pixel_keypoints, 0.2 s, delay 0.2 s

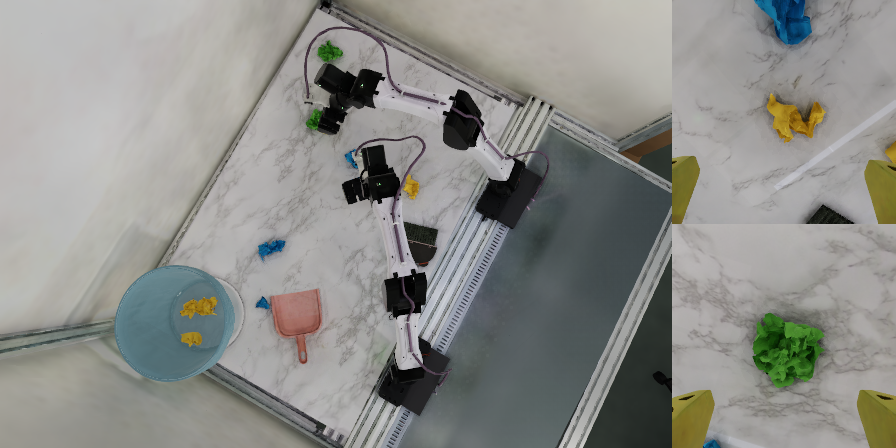R -32 -323 1310, -41 3 91, 23 -96 13, 84. L 91 -108 1280, -9 -9 99, 94 -33 5, 93. Camera 1344, 0 -14 -99

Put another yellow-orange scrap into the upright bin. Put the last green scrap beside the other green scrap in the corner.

R506318500485362500493308501 L540445501552435501512455501
